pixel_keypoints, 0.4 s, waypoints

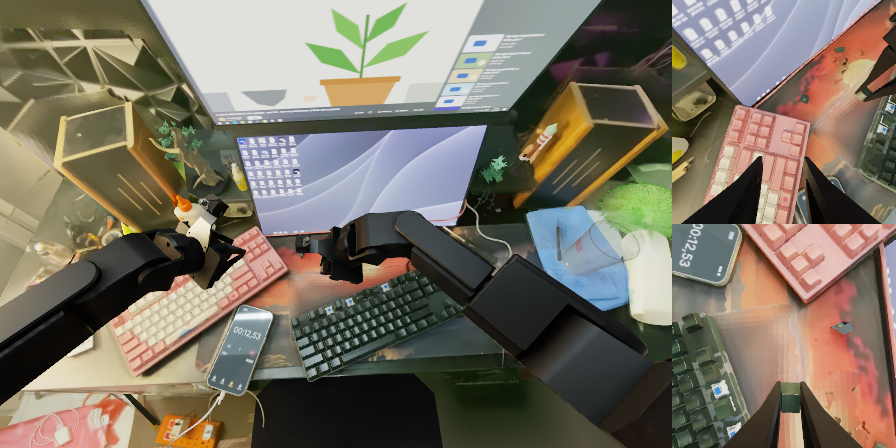R -23 93 624, -50 42 76, 0 -88 48, 14. L -187 45 548, 42 -3 91, 77 54 -33, 31. Base. Camera 655, -1 -51 -86

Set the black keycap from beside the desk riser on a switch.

R527565441495614439491594434 L340550500409550498389524502 B500500500
